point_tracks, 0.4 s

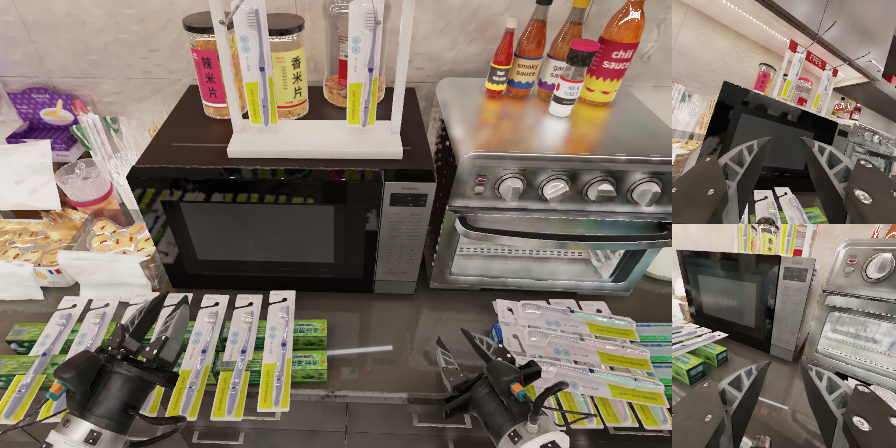R 181 175 630, -30 -50 81, 93 -33 14, 34. L -227 106 572, 33 -79 51, 87 5 -48, 35. Camera 696, 0 -74 -68
0: (502.9, 404.9, 0.532)
1: (438.0, 344.3, 0.626)
2: (469.7, 331.4, 0.634)
10: (121.6, 385.7, 0.510)
11: (186.6, 302.7, 0.559)
12: (159.7, 297.3, 0.585)

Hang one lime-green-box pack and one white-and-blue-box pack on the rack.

0: (543.4, 345.0, 0.502)
1: (460.6, 325.6, 0.602)
2: (483.3, 299.5, 0.615)
10: (117.1, 357.1, 0.524)
11: (203.6, 303.2, 0.583)
12: (184.8, 297.9, 0.619)
